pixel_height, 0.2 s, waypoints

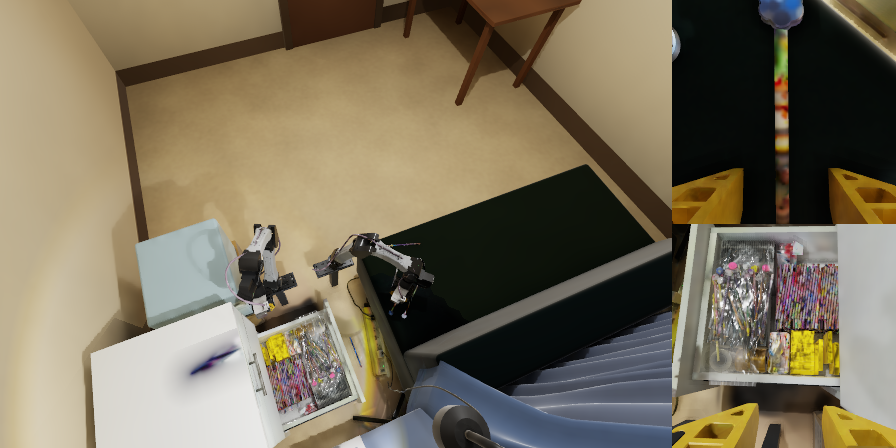R -286 1388 328, 22 82 -52, -93 1 -37, 32. L 303 1622 448, -21 90 -38, -87 0 49, 40. Camera 1914, 0 89 46, 100 0 0

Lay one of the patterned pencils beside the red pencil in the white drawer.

R266310526500500500499 L398297291500500501501
